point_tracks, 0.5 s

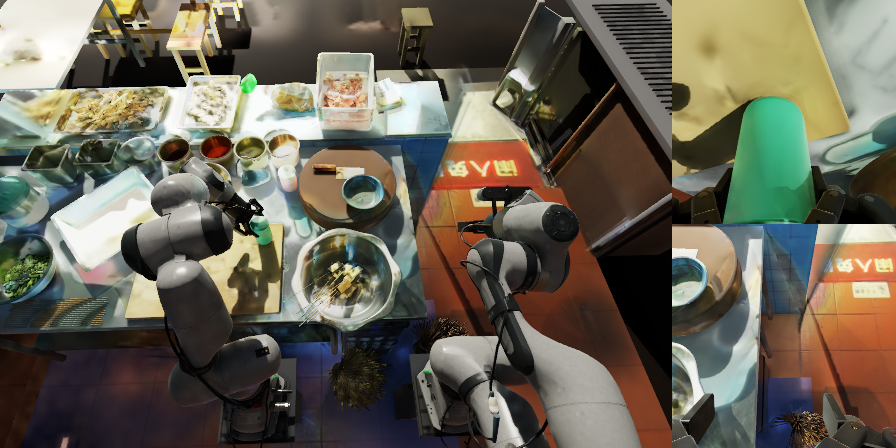R 399 9 983, -2 2 100, 100 0 2, 89. L -283 18 1322, 57 60 56, 39 -80 46, 65. Camera 1249, 0 -50 -87
0: (498.8, 226.6, 0.863)
1: (458.7, 227.4, 0.982)
2: (497.3, 227.2, 0.984)
10: (238.1, 208.9, 1.256)
11: (266.6, 219.9, 1.342)
12: (255.5, 238.0, 1.303)

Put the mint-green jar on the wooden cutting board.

10: (237.5, 209.5, 1.254)
11: (263.4, 224.6, 1.332)
12: (257.5, 234.3, 1.312)
